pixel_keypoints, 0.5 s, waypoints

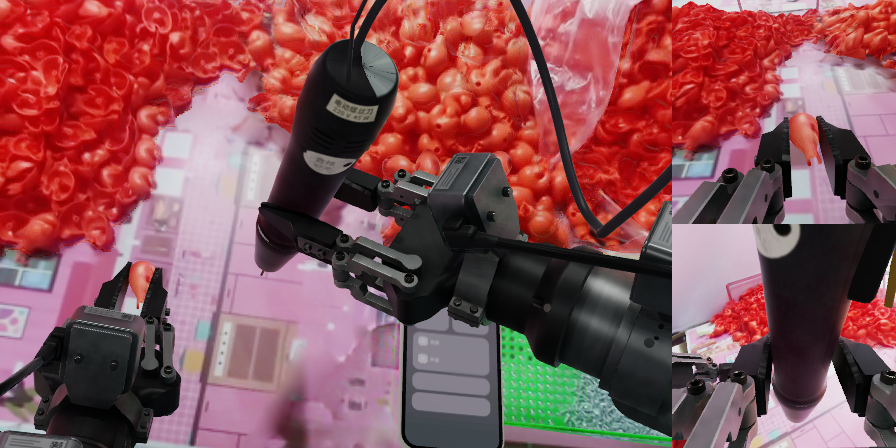R -28 -18 590, -86 -35 38, 51 -66 55, 38. L -140 39 680, 5 -61 79, 99 14 4, 17. Camera 704, 10 -42 -90

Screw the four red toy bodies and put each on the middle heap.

R866494485676427530690396491 L452652539488490531462482533
